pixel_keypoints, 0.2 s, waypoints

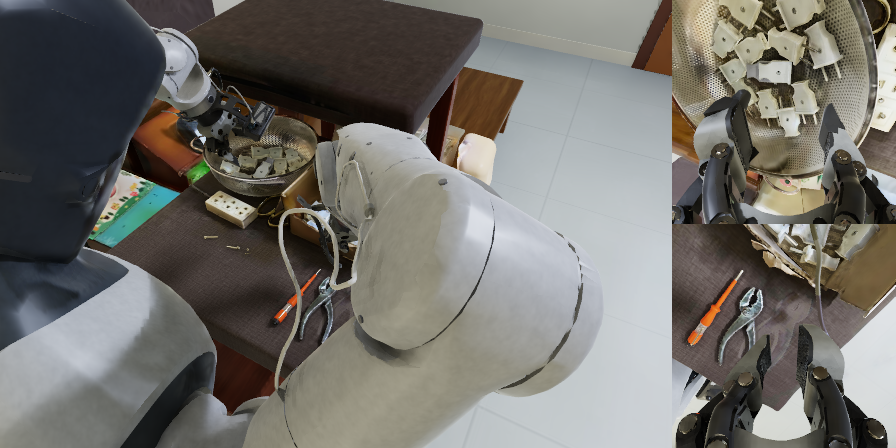R 30 35 793, 0 40 92, 99 -15 7, 21. L -198 -155 1002, 36 46 81, -38 87 -32, 52. Camera 714, 0 -71 -71

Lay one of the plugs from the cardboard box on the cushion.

R514467541498522531524511536 L364339472389420471407373476
